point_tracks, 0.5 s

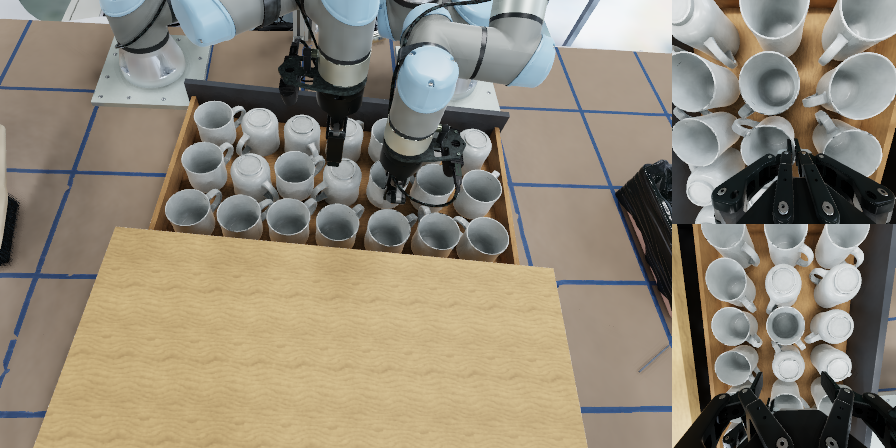R -3 -144 804, -7 49 87, 7 -86 50, 87. L 104 -59 850, -6 45 89, -2 89 -45, 8. Camera 795, 7 -49 -87
0: (339.5, 97.7, 0.700)
1: (332.2, 169.4, 0.777)
2: (336.4, 124.2, 0.831)
10: (401.4, 157.8, 0.743)
11: (389.6, 199.8, 0.844)
12: (389.1, 187.5, 0.856)

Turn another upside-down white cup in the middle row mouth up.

0: (340.1, 99.8, 0.704)
1: (332.7, 171.0, 0.782)
2: (336.9, 125.7, 0.835)
10: (400.5, 158.6, 0.746)
11: (388.7, 198.5, 0.849)
12: (388.4, 189.7, 0.858)
